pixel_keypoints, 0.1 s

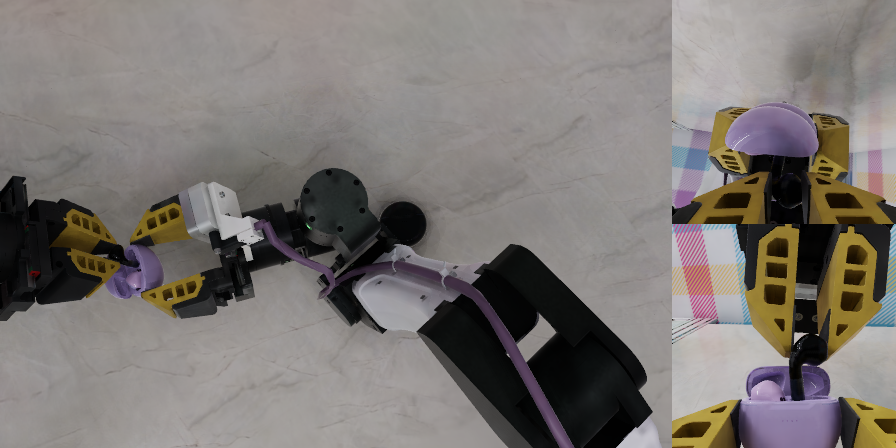R -172 41 711, -96 25 -14, -28 -91 30, 49. L -203 28 682, 73 11 68, -24 -88 40, 15. Camera 780, 0 -29 -96

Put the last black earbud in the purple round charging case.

R438517496315589503308547485 L135532502270534498273565507
